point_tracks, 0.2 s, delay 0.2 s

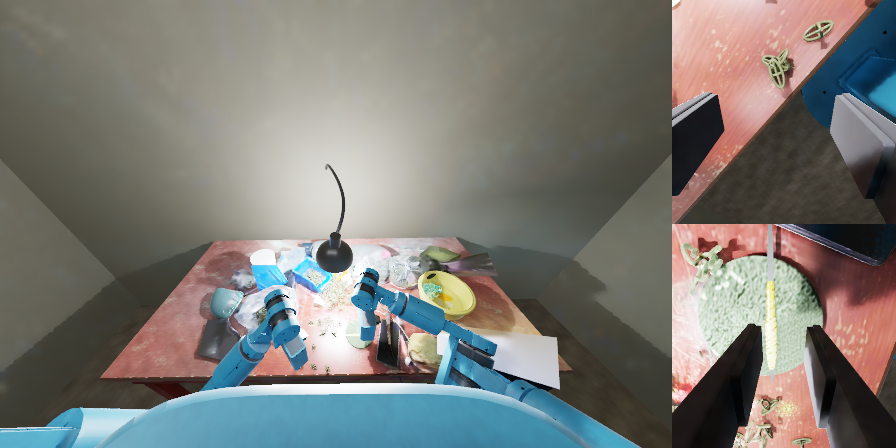R 103 401 711, 2 84 55, 1 55 -84, 24. L -139 430 615, 1 83 55, 64 42 -64, 61. Base. Camera 798, -1 -83 -55
0: (365.4, 311.8, 0.645)
1: (362.6, 324.3, 0.729)
2: (364.1, 336.2, 0.693)
10: (288.0, 337.0, 0.548)
11: (299.9, 366.4, 0.589)
12: (287.6, 345.0, 0.641)
base: (0.000, 0.000, 0.000)

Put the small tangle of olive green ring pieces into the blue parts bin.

0: (388.3, 319.2, 0.595)
1: (382.3, 331.4, 0.680)
2: (385.1, 344.7, 0.643)
10: (292.2, 340.2, 0.575)
11: (304.9, 363.6, 0.626)
12: (289.9, 351.3, 0.657)
base: (0.000, 0.000, 0.001)
